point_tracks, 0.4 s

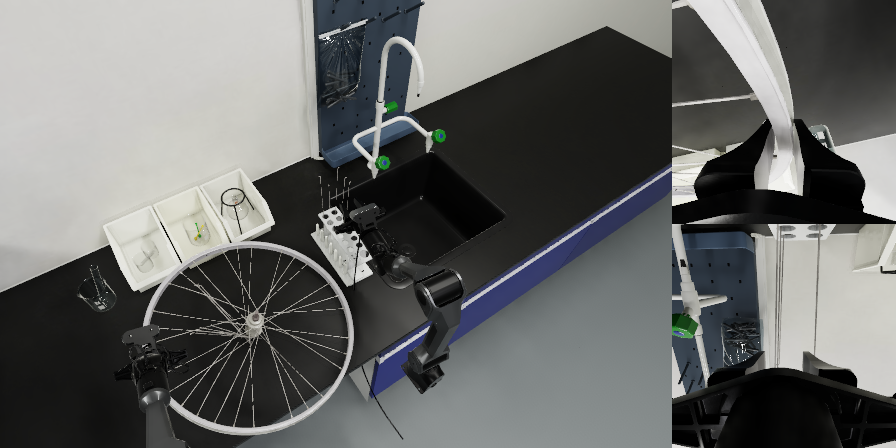R 40 -58 1324, -43 -73 53, -90 34 -27, 41. L -476 349 1126, -40 12 91, -88 23 -42, 14. Camera 1235, 0 -62 -79
0: (368.6, 234.4, 1.261)
1: (358.6, 201.3, 1.332)
2: (340.4, 208.1, 1.316)
10: (149.1, 370.0, 1.017)
11: (141.2, 364.0, 1.119)
12: (155.5, 359.1, 1.133)

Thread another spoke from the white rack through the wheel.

0: (365.1, 230.7, 1.278)
1: (355.6, 198.7, 1.352)
2: (337.3, 205.5, 1.335)
10: (149.1, 370.0, 1.017)
11: (142.3, 363.6, 1.120)
12: (154.4, 359.5, 1.132)
